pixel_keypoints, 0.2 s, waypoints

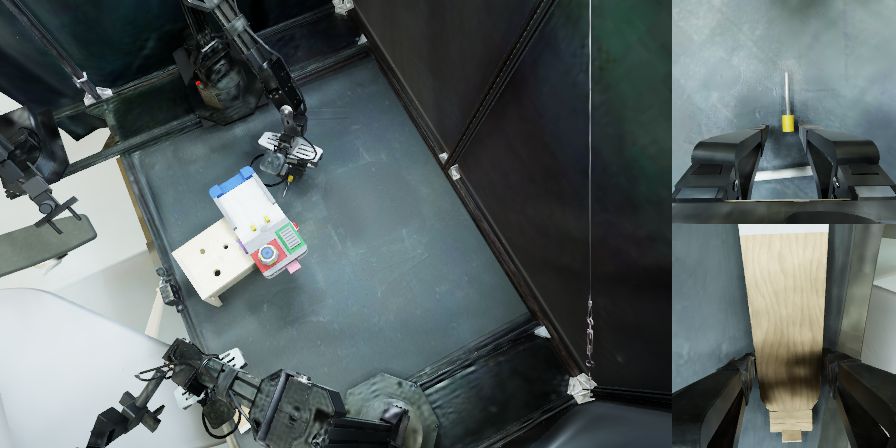R -232 371 955, 26 62 74, -82 54 -17, 39. L -112 -124 1109, -9 62 78, -93 -33 15, 27. Camera 1037, 0 -30 -95

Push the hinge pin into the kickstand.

R369720500399746496392754503 L454375510445424509459430512
